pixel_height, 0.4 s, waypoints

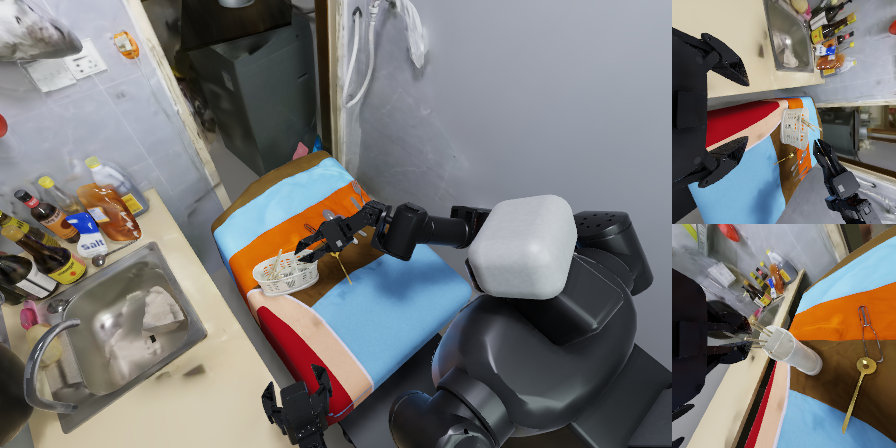R -104 833 444, -77 62 -15, 51 47 -72, 13. L -107 853 144, -31 60 74, 92 1 38, 92. Camera 1032, 0 83 55, 100 0 0

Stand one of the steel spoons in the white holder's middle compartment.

R323247161553471489524
